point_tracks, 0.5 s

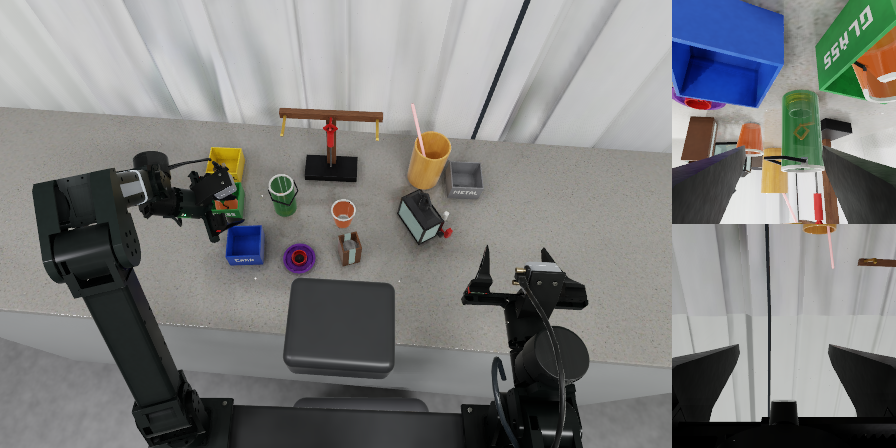R 279 48 668, 7 -85 52, -100 -4 6, 84. L -218 -31 923, 66 7 75, -39 -82 41, 59. Camera 920, 0 -45 -89
0: (527.6, 330.6, 0.606)
1: (549.7, 256.5, 0.665)
2: (481.1, 253.2, 0.671)
10: (183.1, 203.7, 0.833)
11: (229.5, 194.8, 0.940)
12: (240.2, 224.6, 0.907)

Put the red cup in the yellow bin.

10: (217.3, 214.8, 0.818)
11: (260.7, 210.9, 0.927)
12: (267.1, 244.2, 0.893)
